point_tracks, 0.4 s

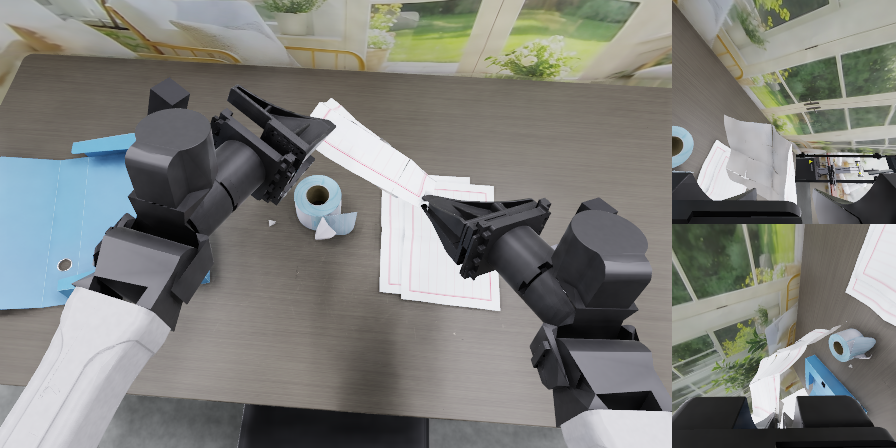R 112 -22 511, -39 -63 67, -4 74 68, 7. L -23 -94 514, 46 -63 62, 41 -47 -78, 62. Camera 749, 0 -43 -90
0: (495.3, 277.7, 0.431)
1: (432.6, 196.5, 0.502)
2: (428.4, 213.7, 0.520)
10: (259.5, 206.8, 0.439)
11: (330.4, 123.3, 0.482)
12: (304.3, 165.4, 0.546)

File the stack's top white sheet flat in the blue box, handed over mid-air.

0: (495.3, 277.7, 0.431)
1: (432.1, 198.7, 0.504)
2: (428.9, 211.6, 0.517)
10: (264.1, 194.3, 0.444)
11: (332.5, 116.1, 0.490)
12: (310.2, 152.2, 0.545)
